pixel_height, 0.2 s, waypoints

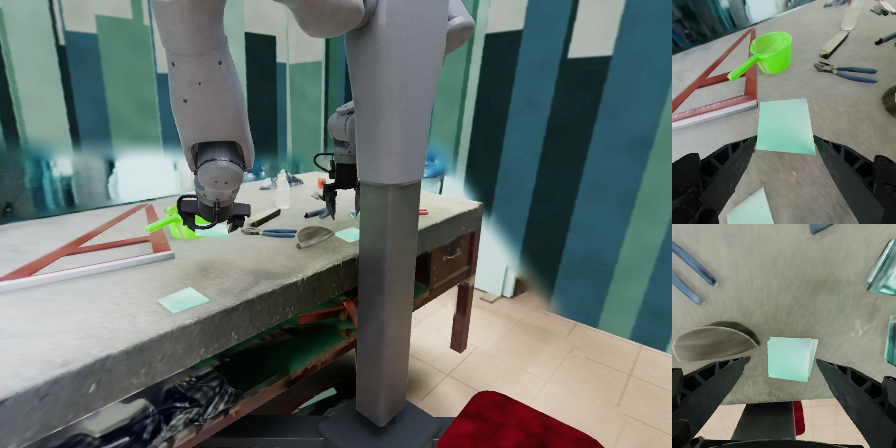R 27 318 1068, -1 100 -1, 81 1 59, 81. L -275 282 802, -33 73 60, 93 16 33, 70. Camera 384, 0 31 95, 100 0 0

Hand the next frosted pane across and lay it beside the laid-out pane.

R348219049500500499501 L192245096500482495487
